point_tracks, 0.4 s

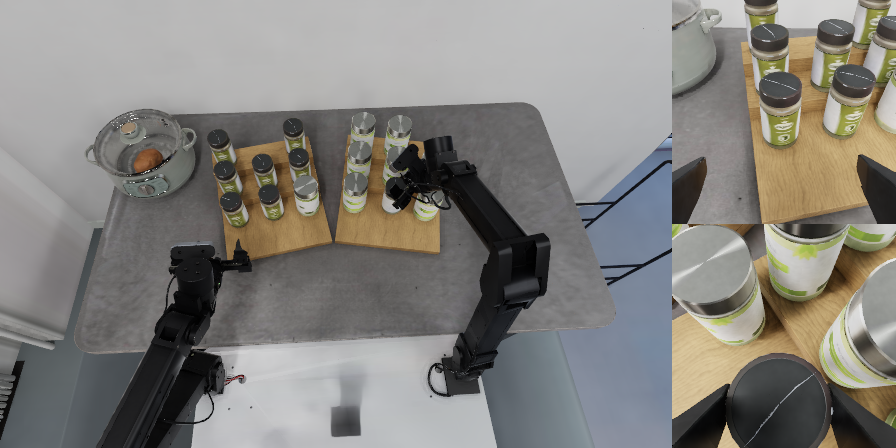R 158 -98 996, -47 3 88, 63 -69 36, 56. L -268 48 863, -4 -59 81, 100 -5 2, 88. Camera 976, 0 -46 -89
0: (427.2, 180.7, 0.890)
1: (387.7, 196.2, 0.982)
2: (404.4, 177.4, 1.009)
10: (205.8, 282.6, 0.766)
11: (242.0, 243.9, 0.864)
12: (194.5, 246.3, 0.862)

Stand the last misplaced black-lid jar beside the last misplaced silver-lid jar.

0: (427.2, 180.4, 0.888)
1: (392.0, 190.3, 0.988)
2: (399.7, 181.6, 1.000)
10: (205.8, 282.7, 0.766)
11: (242.1, 244.0, 0.864)
12: (194.4, 246.3, 0.862)
